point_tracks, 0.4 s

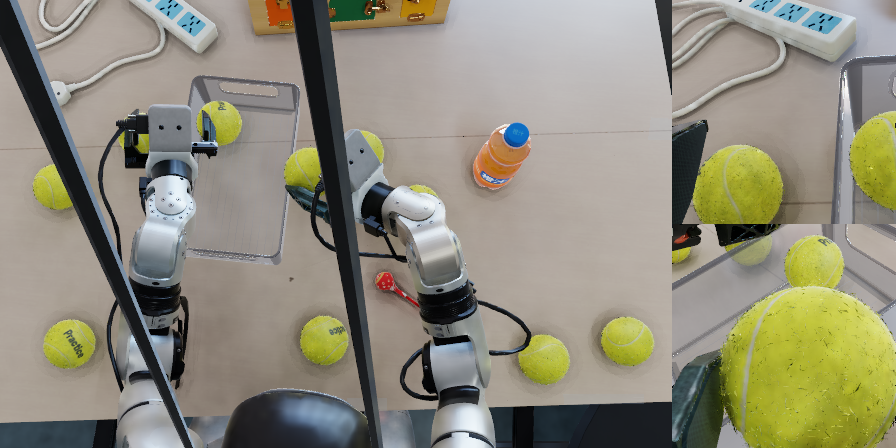R -35 -66 842, -77 -38 51, 61 -67 42, 62. L -221 -144 883, -16 -78 61, 97 -2 24, 81. Camera 932, 0 -26 -97
0: (385.0, 206.7, 0.780)
1: (288.3, 193.4, 0.825)
2: (328.6, 152.3, 0.859)
10: (171.9, 182.8, 0.810)
11: (209.5, 117.3, 0.895)
12: (131.2, 115.8, 0.871)

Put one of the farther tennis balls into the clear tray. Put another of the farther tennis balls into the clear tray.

0: (325.3, 204.4, 0.782)
1: (238.1, 195.3, 0.836)
2: (270.5, 165.3, 0.867)
10: (123.1, 201.9, 0.798)
11: (168.0, 132.8, 0.881)
12: (87.7, 134.6, 0.864)
